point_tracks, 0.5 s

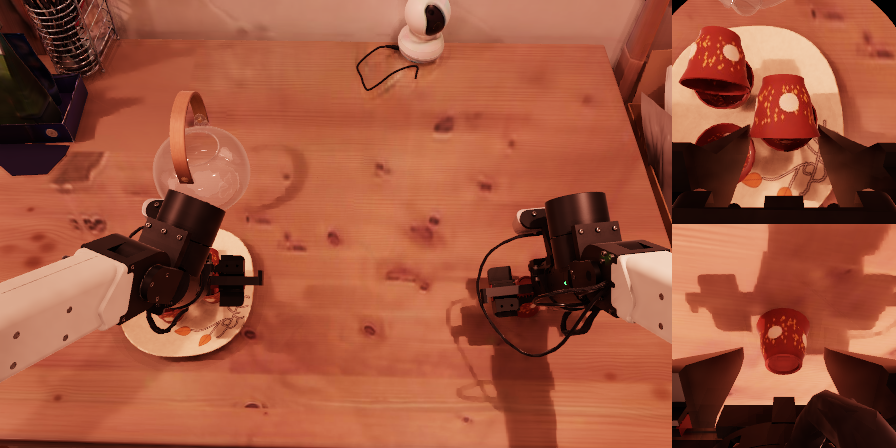R 255 89 825, -5 18 98, -99 9 -6, 69. L -171 75 804, 1 10 100, 100 1 -1, 51. Camera 769, -1 -58 -82
0: (567.5, 284.7, 0.707)
1: (562.9, 288.6, 0.828)
2: (497.2, 295.5, 0.822)
10: (178.9, 281.6, 0.685)
11: (230.7, 282.6, 0.804)
12: (175.2, 282.0, 0.805)

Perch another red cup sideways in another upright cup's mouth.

0: (564.1, 287.8, 0.717)
1: (560.4, 292.0, 0.837)
2: (494.8, 298.4, 0.832)
10: (179.6, 282.6, 0.687)
11: (226.1, 283.1, 0.806)
12: (181.3, 282.6, 0.807)
